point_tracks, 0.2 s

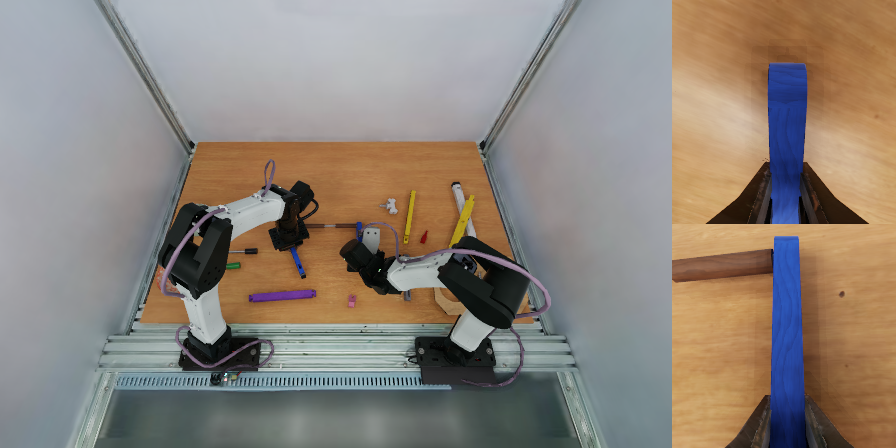R 75 84 918, -10 -25 96, 99 6 12, 14. L -133 71 906, -2 52 85, 92 -33 22, 14. Camera 858, 0 -51 -86
0: (368.3, 266.4, 0.802)
1: (354.9, 251.1, 0.915)
2: (365.7, 251.7, 0.920)
10: (287.4, 227.1, 0.804)
11: (297.4, 245.6, 0.910)
12: (286.9, 249.4, 0.903)

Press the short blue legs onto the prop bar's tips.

0: (368.3, 266.4, 0.802)
1: (357.1, 251.2, 0.916)
2: (363.5, 251.6, 0.919)
10: (279.4, 219.2, 0.792)
11: (289.0, 239.2, 0.897)
12: (282.3, 240.3, 0.895)
